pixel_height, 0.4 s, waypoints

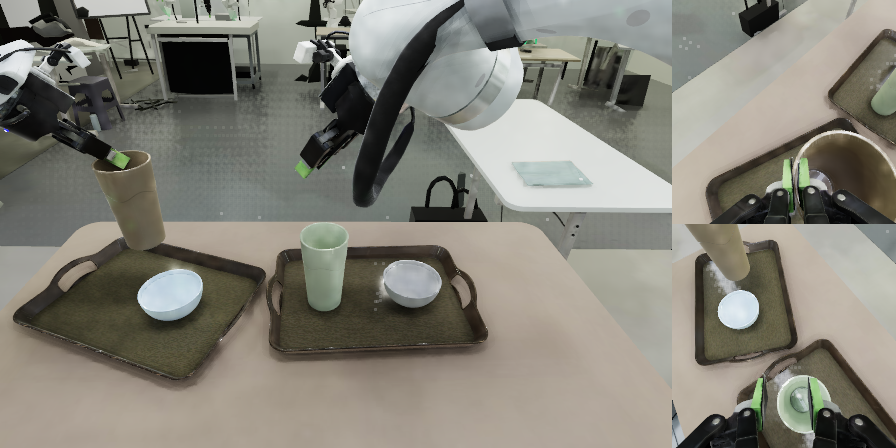R -34 262 564, -56 78 28, 49 4 87, 40. L -370 284 620, 52 74 43, 71 -9 -70, 8. Camera 568, 1 55 83, 100 -2 0

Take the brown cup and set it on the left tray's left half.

R382205224489520501501 L064189229500454502492
